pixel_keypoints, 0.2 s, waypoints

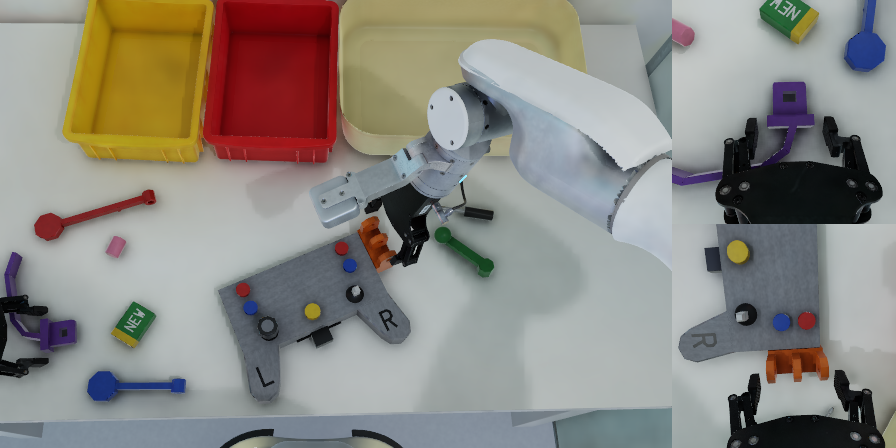R 66 9 839, -29 45 84, -41 -85 32, 69. L -383 142 830, 67 16 73, 17 92 -36, 59. Camera 857, 3 -37 -93

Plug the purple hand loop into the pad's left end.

R588439500567557499535464501 L117660502201689511201643494
